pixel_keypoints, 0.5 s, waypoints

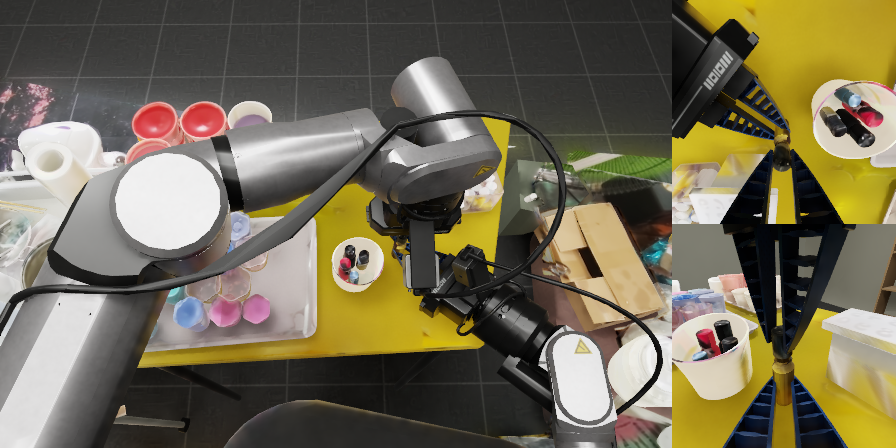R 108 45 743, -74 -51 44, 66 -68 32, 13. L 102 17 695, 0 42 91, -100 5 -2, 17. Camera 716, 0 -42 -91

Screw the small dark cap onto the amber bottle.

R630604501563547504570534498 L578465513558513516576526506
